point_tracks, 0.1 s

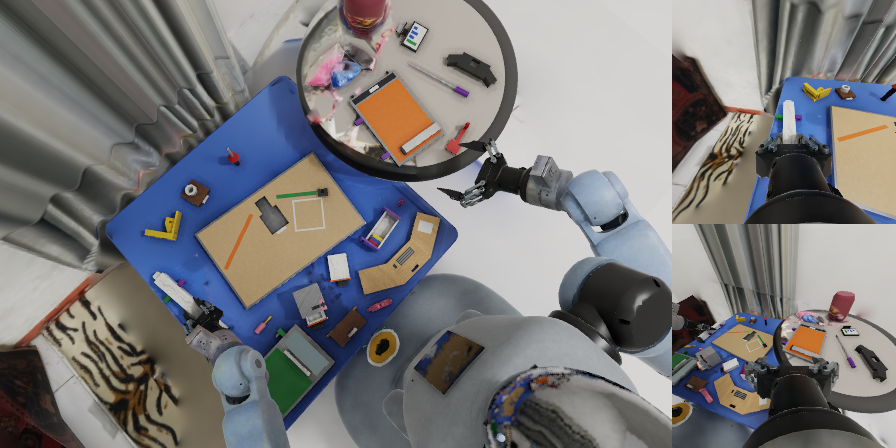R 232 -120 1107, -72 -25 64, 45 -88 16, 103. L -346 191 1264, -53 -33 78, 64 -76 12, 30. Camera 1304, 0 -15 -99
0: (500.7, 177.8, 1.030)
1: (435.1, 192.1, 1.098)
2: (459.8, 141.0, 1.117)
10: (208.0, 328.6, 1.171)
11: (197.4, 296.2, 1.267)
12: (183.4, 312.6, 1.261)

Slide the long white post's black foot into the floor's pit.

0: (500.7, 177.8, 1.030)
1: (435.4, 191.4, 1.098)
2: (459.5, 141.7, 1.117)
10: (207.8, 328.3, 1.169)
11: (192.9, 300.7, 1.263)
12: (187.3, 307.3, 1.261)
